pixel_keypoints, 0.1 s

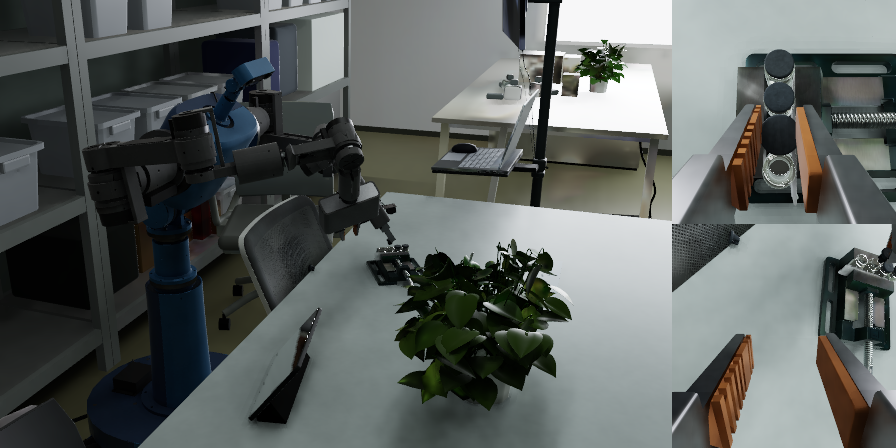R 31 22 1778, 1 54 84, 92 -34 21, 28. L 145 31 1994, 53 76 38, 18 33 -92, 15. Camera 805, 0 -94 -34

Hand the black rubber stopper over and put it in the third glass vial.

R513473502503520501521510501 L531468501555522502552516499
